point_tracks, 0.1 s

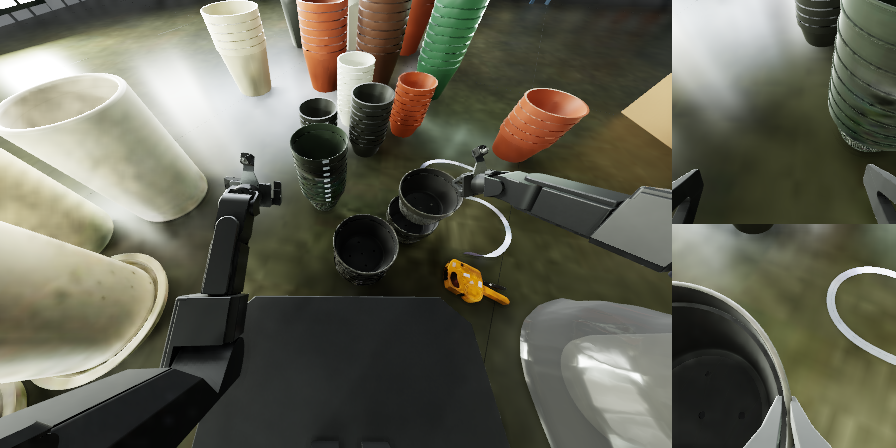R 410 -141 641, -16 -24 96, 97 -21 11, 5. L -232 -121 580, -6 -48 88, 99 7 11, 99. Base. Camera 768, -1 -50 -86
0: (489.0, 184.0, 0.527)
1: (452.7, 183.4, 0.640)
2: (459.3, 182.0, 0.643)
10: (246.9, 198.8, 0.474)
11: (280.6, 186.7, 0.586)
12: (240.5, 183.0, 0.573)
base: (0.000, 0.000, 0.000)

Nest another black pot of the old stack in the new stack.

0: (482.8, 188.2, 0.549)
1: (449.6, 186.2, 0.663)
2: (454.7, 185.1, 0.665)
10: (247.0, 198.9, 0.474)
11: (280.6, 186.8, 0.586)
12: (240.7, 183.1, 0.573)
